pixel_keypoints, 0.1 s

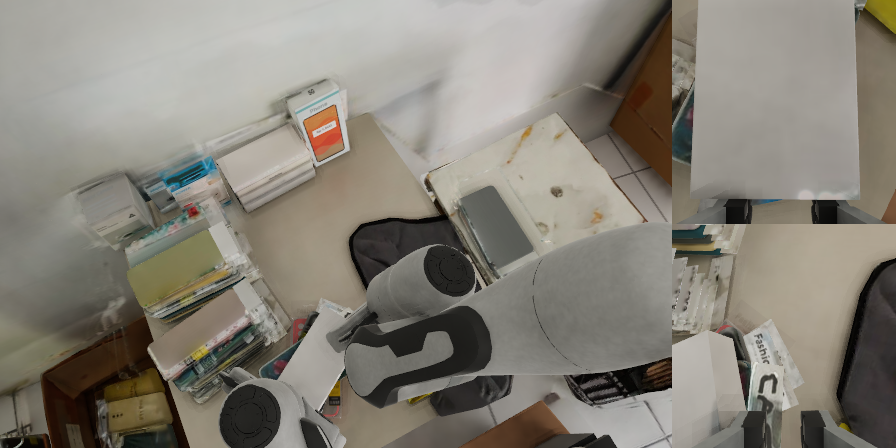R 52 153 883, -31 34 89, 74 -50 45, 19. L -75 302 827, 7 32 94, 85 48 -23, 33. Camera 962, 0 -39 -92

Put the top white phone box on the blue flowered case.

R545625504507659499525637503 L448760510474767512448742510
